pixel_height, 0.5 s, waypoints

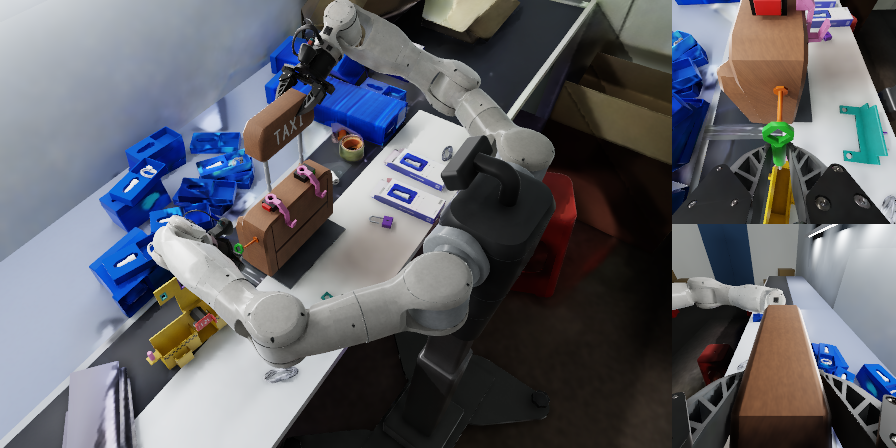R -112 754 980, -53 44 -73, -81 0 59, 60. L -255 1040 755, 31 83 46, 82 1 -58, 14. Camera 1227, 0 77 64, 100 0 0

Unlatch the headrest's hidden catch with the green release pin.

R289110473500500500459 L239257184500500501486
